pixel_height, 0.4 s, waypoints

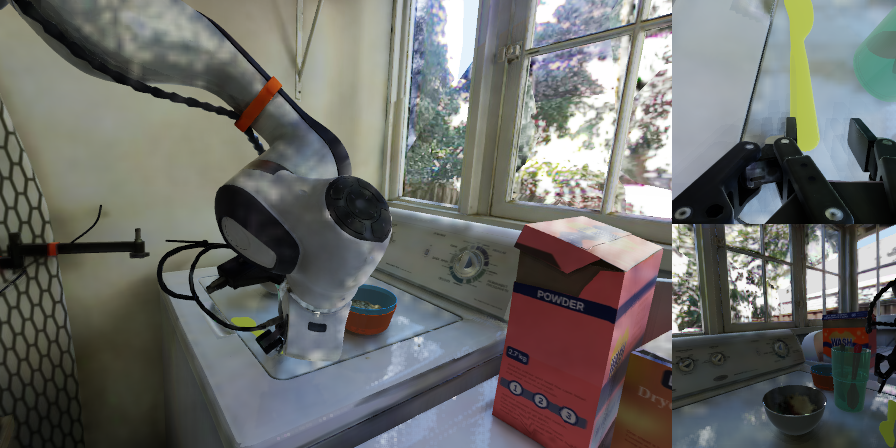R -65 279 522, -26 72 64, 68 -34 65, 39. Camera 301, 1 16 99, 100 -5 0

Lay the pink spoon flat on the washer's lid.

R292277129489458474499
